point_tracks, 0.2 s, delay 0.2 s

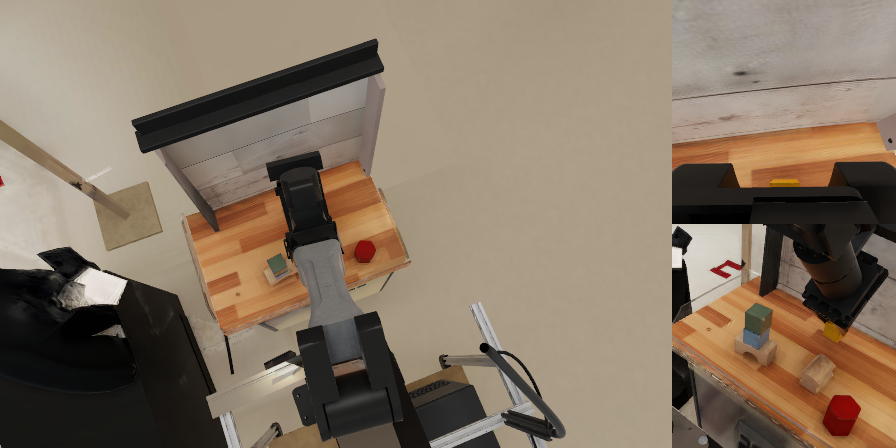R -62 -29 964, -17 -42 89, 97 -25 7, 25. Camera 975, 0 -27 -96
0: (312.0, 236.3, 0.857)
1: (293.2, 212.2, 0.963)
2: (315.4, 206.6, 0.966)

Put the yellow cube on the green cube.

0: (291.6, 279.5, 0.747)
1: (271.2, 247.9, 0.850)
2: (281.7, 243.0, 0.852)
